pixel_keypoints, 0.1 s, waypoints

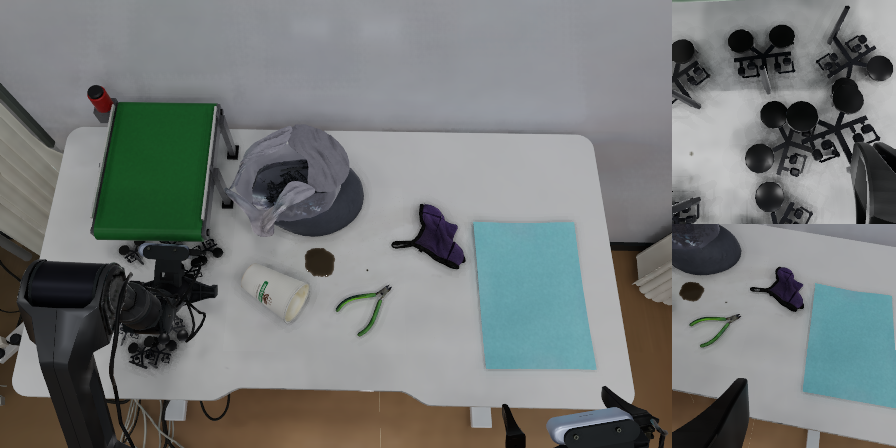R 286 235 723, -9 -45 89, 98 -18 1, 125. L -287 106 1084, 2 -16 99, 100 4 -2, 4. Camera 1116, -1 -37 -93

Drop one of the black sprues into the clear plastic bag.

L322606439349581447340581447
